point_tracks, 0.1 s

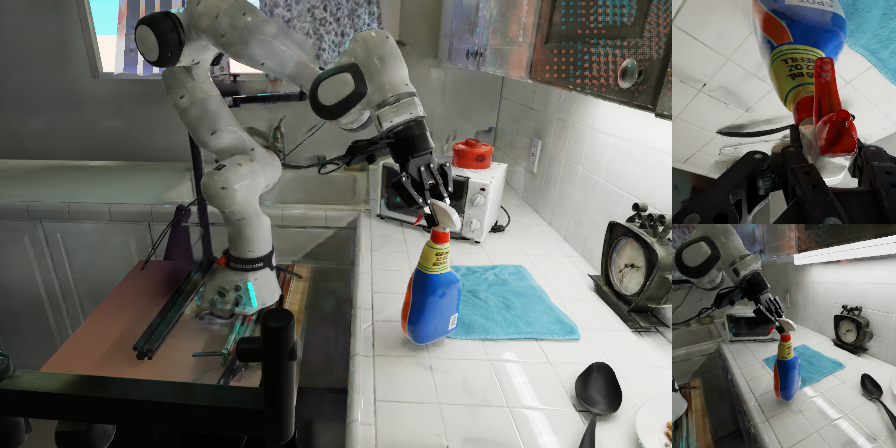R 181 -11 746, 36 93 -2, 76 -28 58, 33. Camera 741, 0 -92 -39
0: (414.2, 154.2, 0.748)
1: (429.1, 221.7, 0.730)
2: (447.9, 213.6, 0.761)

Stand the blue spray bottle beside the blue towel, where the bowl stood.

0: (416.9, 156.8, 0.718)
1: (440.3, 224.0, 0.711)
2: (446.7, 220.6, 0.725)
